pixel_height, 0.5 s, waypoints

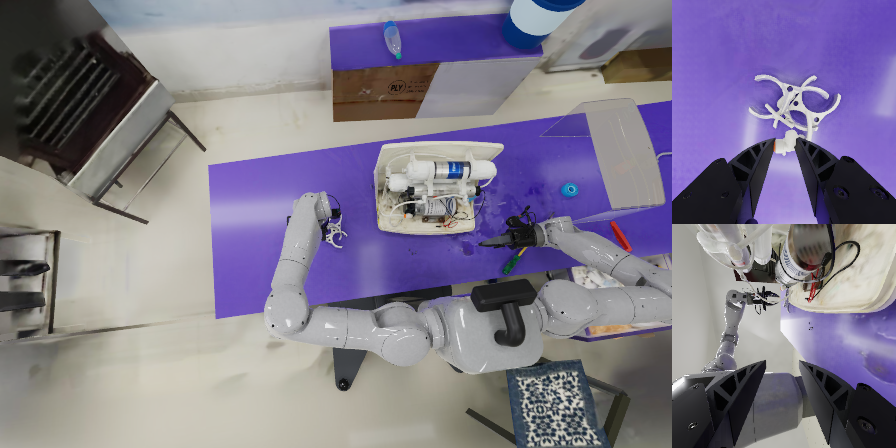R 519 1067 166, -98 16 -13, 16 99 3, 42. L -55 1126 250, 5 100 2, 26 1 -96, 33. Camera 1381, 0 98 22, 100 0 0

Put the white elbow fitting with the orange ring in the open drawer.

R463249303496499519497 L350246273522515458497
